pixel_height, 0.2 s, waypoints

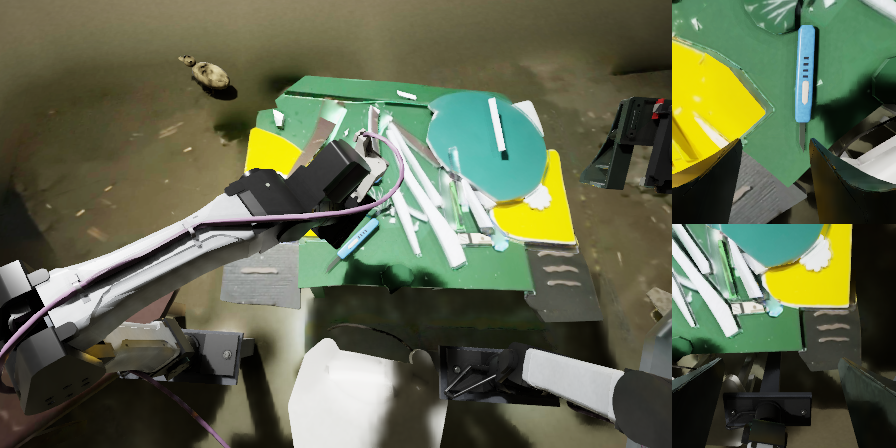R 385 418 203, 3 86 50, 100 1 -7, 87. L 4 598 198, 38 86 35, 72 -4 -70, 50. Camera 727, 1 95 30, 100 -1 0

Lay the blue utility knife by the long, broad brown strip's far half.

L358229087499501502499
